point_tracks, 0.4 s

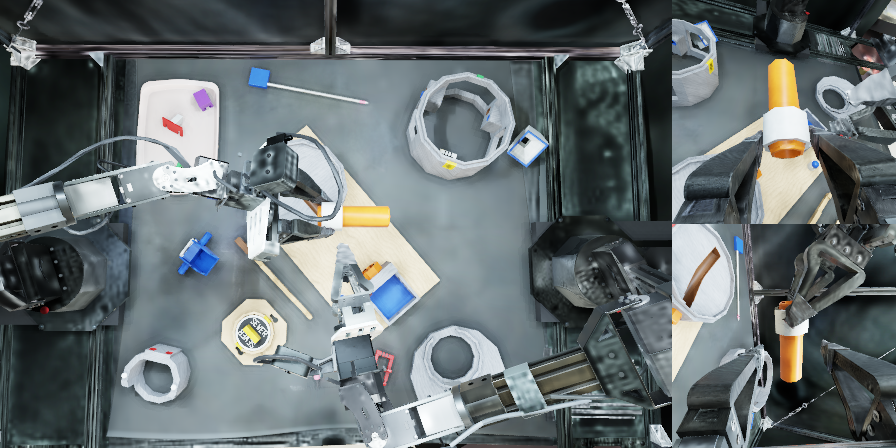R 9 47 598, -23 -90 38, 1 -39 -92, 50. L -14 -11 617, 86 19 48, 1 92 -39, 37. Camera 846, 2 -10 -99
0: (365.4, 348.3, 0.553)
1: (342.5, 266.8, 0.630)
2: (343.6, 250.5, 0.566)
10: (243.8, 197.2, 0.560)
11: (326.1, 235.4, 0.606)
12: (326.1, 197.8, 0.629)

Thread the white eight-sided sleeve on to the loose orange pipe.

0: (369.1, 336.5, 0.555)
1: (342.6, 257.6, 0.632)
2: (344.3, 239.9, 0.566)
10: (245.1, 197.2, 0.560)
11: (327.6, 222.8, 0.612)
12: (327.5, 209.7, 0.620)
